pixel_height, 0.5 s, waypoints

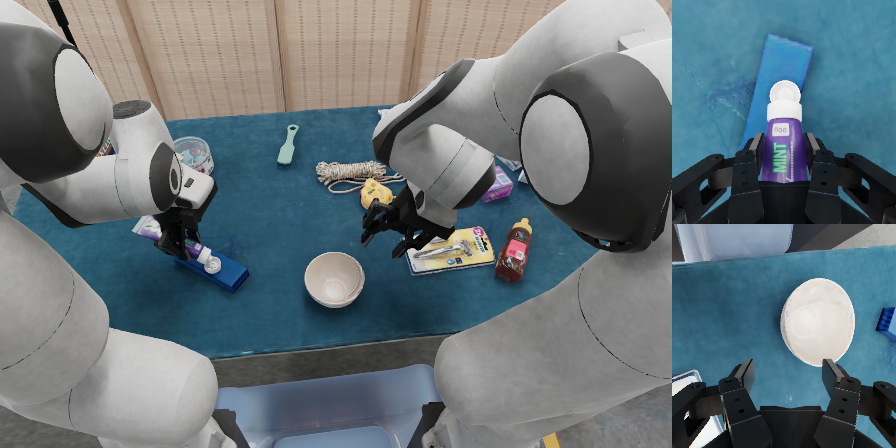R 92 752 535, -45 89 -12, -89 -44 12, 60. L -293 782 556, 5 100 -6, -26 -4 -96, 36. Camera 871, 0 79 62, 100 0 0

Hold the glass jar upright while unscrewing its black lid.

R402221134480541524525 L198248099512479543464
